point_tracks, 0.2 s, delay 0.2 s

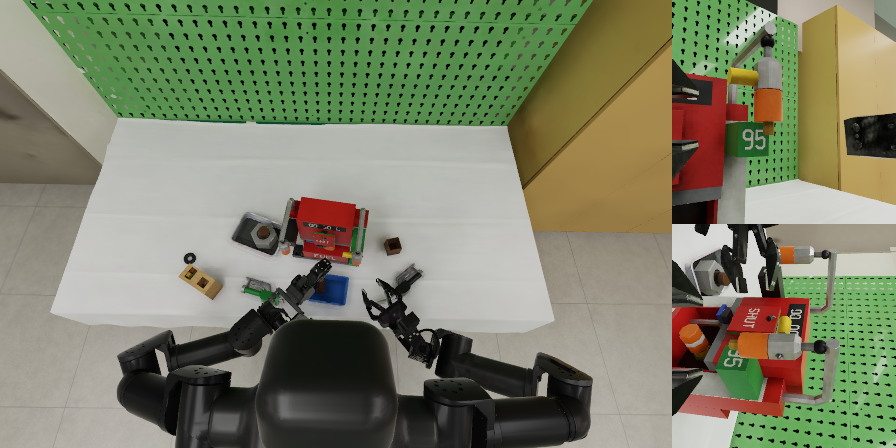R 103 186 1001, -56 -72 41, 82 -53 21, 45. L -30 121 1017, 69 -68 23, 5 36 93, 32. Camera 1249, 2 -42 -91
0: (397.4, 321.8, 0.952)
1: (362.4, 293.8, 0.994)
2: (380.1, 281.3, 1.007)
10: (297.0, 294.2, 0.990)
11: (326.6, 266.9, 1.042)
12: (325.3, 262.6, 0.993)

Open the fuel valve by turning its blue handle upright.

0: (399.6, 342.6, 0.960)
1: (364.1, 314.6, 1.007)
2: (384.6, 300.9, 1.025)
10: (297.6, 299.6, 1.017)
11: (320.8, 268.6, 1.075)
12: (319.7, 264.6, 1.031)
